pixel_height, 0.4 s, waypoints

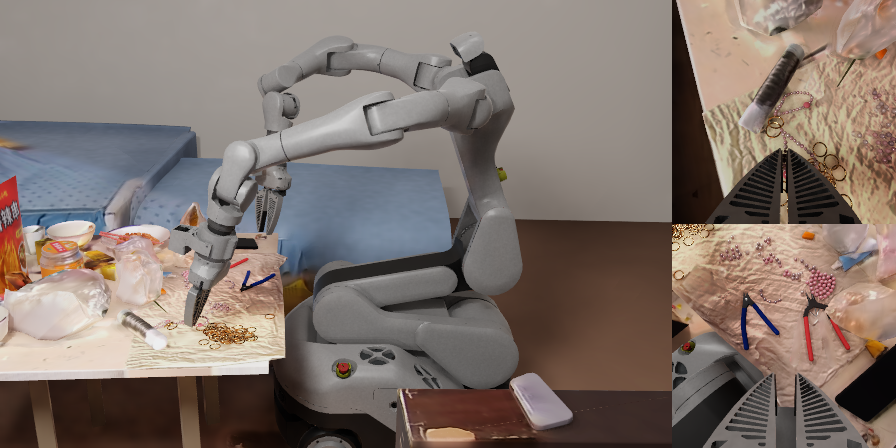R -193 703 1891, -14 98 -16, -74 1 68, 25. L -317 753 1449, -32 94 11, 33 0 94, 5. Base. Camera 809, 0 34 94, 100 0 0

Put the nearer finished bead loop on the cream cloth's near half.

R265228106500500500501 L191319058500500500497 B500500500
